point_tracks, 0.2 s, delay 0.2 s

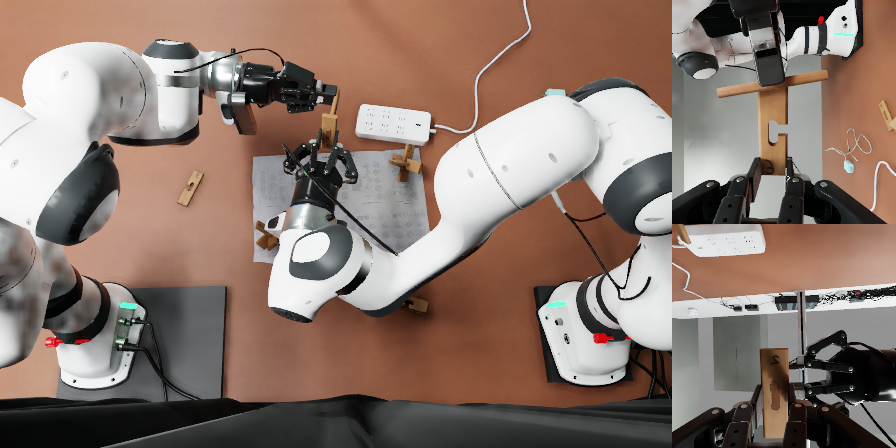R -15 -162 895, 16 -87 47, -99 -16 4, 27. L -11 -248 925, 99 16 -4, -1 32 95, 27. Camera 1102, 1 -33 -94
0: (316.5, 190.7, 0.838)
1: (340.6, 138.9, 0.894)
2: (315.7, 135.0, 0.896)
10: (269.1, 85.9, 0.930)
11: (330.3, 101.8, 0.947)
12: (330.4, 87.8, 0.903)

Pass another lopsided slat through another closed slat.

0: (318.0, 189.3, 0.845)
1: (335.5, 133.3, 0.891)
2: (324.9, 131.6, 0.892)
10: (268.6, 85.1, 0.928)
11: (329.9, 96.9, 0.933)
12: (329.9, 90.9, 0.914)
